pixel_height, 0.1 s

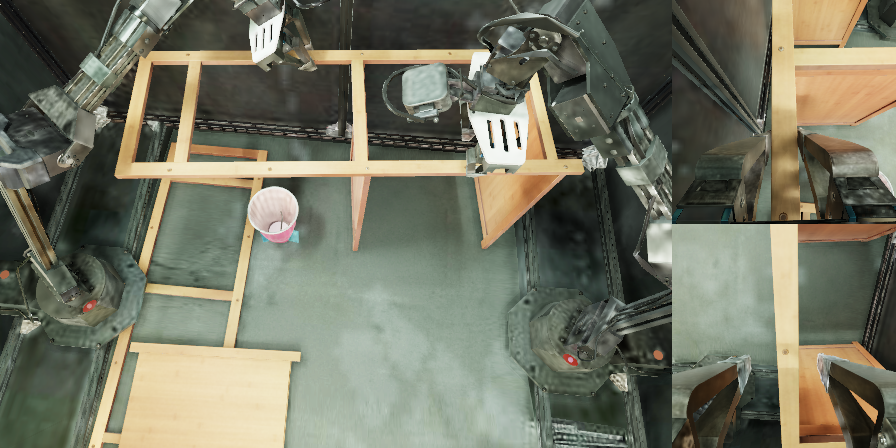R 187 503 310, -6 100 1, 2 -1 100, 50. L -35 553 519, 63 77 0, 0 0 -100, 19. Camera 890, 1 93 38, 100 -1 0

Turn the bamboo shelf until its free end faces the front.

R471150388499498501501 L311059337500500500481
